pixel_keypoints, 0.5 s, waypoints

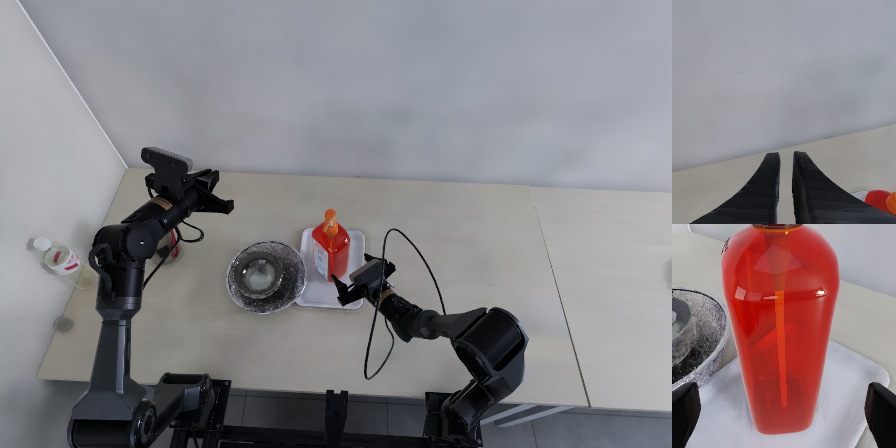R 39 113 1008, -54 -46 71, 82 -48 32, 99. L -235 -89 740, 32 -54 78, 94 30 -17, 9. Camera 1055, 1 -54 -84

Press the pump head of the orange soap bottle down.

R551613467500589465540550468 L335478500383433500368426501
